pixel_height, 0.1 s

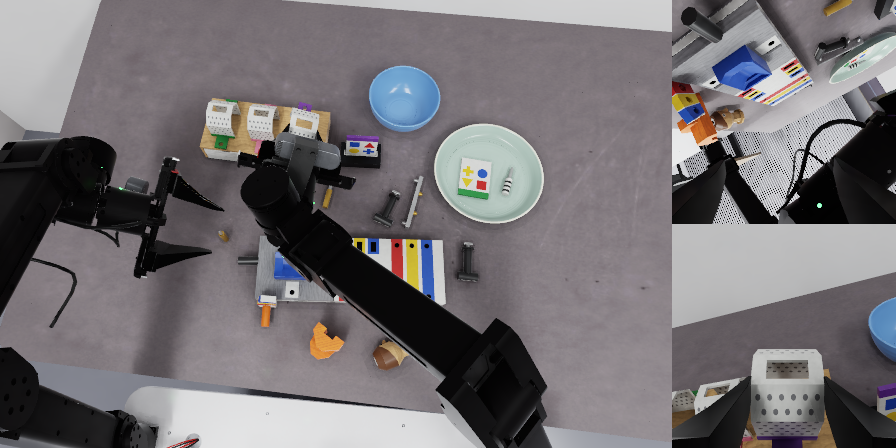R -52 608 343, 5 27 96, 96 26 -13, 44. L -182 608 188, 87 49 -7, 32 -44 84, 64. Camera 763, 0 95 31, 100 0 0

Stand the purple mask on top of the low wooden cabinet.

R301129145487499489456 L209231157499500501501
